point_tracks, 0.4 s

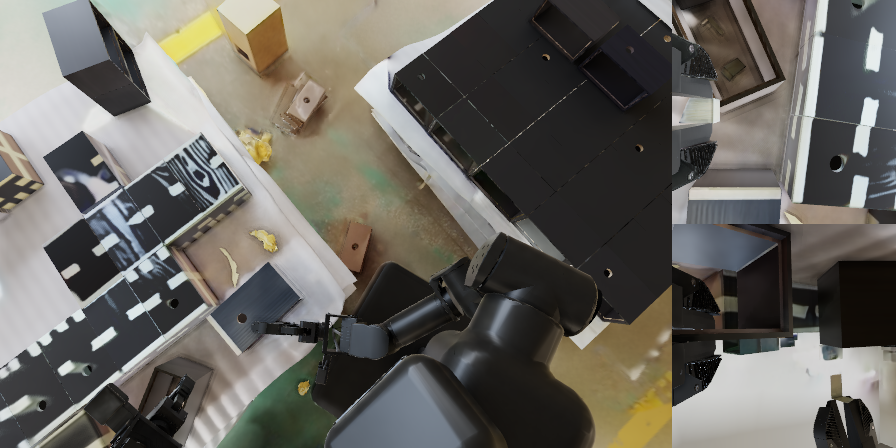R -207 271 915, -100 -8 1, 0 -19 -98, 10. L -358 376 779, -21 0 98, 68 -71 14, 23. Camera 1056, 0 -19 -98
0: (302.9, 329.9, 0.914)
1: (259.0, 325.6, 0.930)
2: (256.5, 326.7, 0.901)
10: (162.5, 420.7, 0.661)
11: (184.5, 383.4, 0.782)
12: (170.2, 398.4, 0.776)

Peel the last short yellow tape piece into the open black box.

0: (302.8, 329.1, 0.915)
1: (258.7, 324.6, 0.927)
2: (257.0, 325.4, 0.907)
10: (126.6, 450.2, 0.662)
11: (146.2, 414.5, 0.780)
12: (140.3, 428.3, 0.775)
